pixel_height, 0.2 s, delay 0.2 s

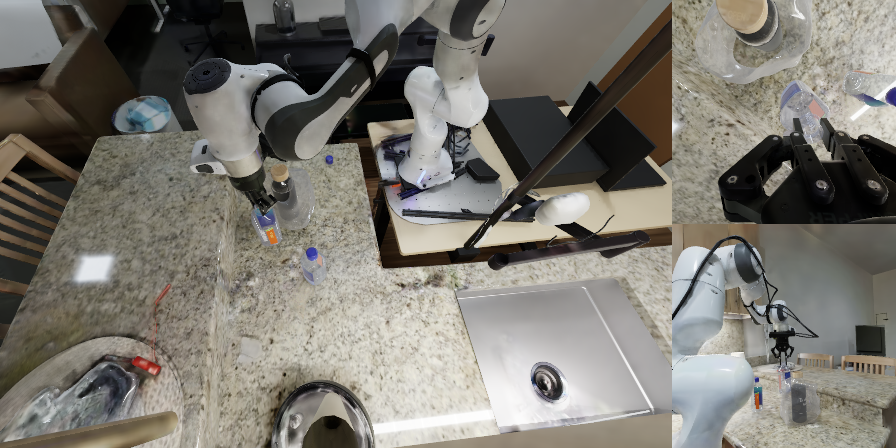R -183 567 375, -2 100 2, 76 3 -65, 27. Camera 823, 1 87 50, 100 -1 0

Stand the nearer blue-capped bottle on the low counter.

R272223199498494497473
